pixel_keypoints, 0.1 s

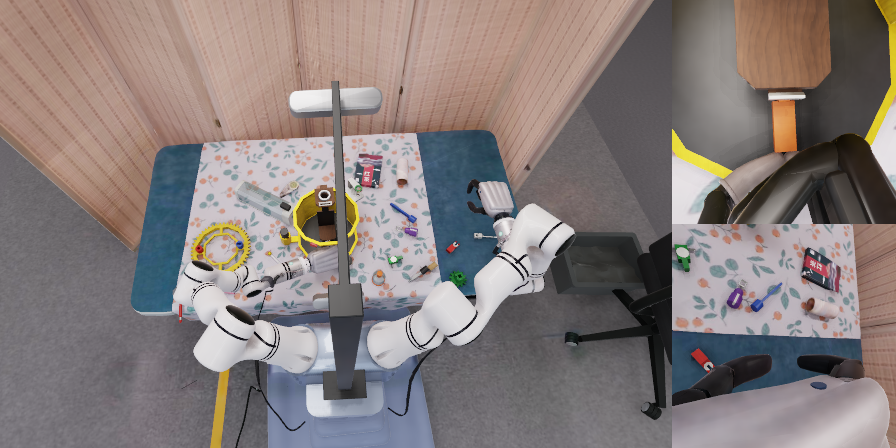R 403 -80 1155, -49 -2 87, -2 -100 -3, 23, tips -7 99 118, -22 118 147, -26 82 95, -39 82 75, -57 86 66. L -22 110 1330, 12 14 98, 99 -12 -10, 0, tips 11 98 104, 37 111 135, 39 81 90, 54 82 79, 65 87 60. Camera 1245, -2 -48 -88

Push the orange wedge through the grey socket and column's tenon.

R666458500632473500632448500t500500500i500499500 L488540504496543504490544504t500500500i500500500r500500500
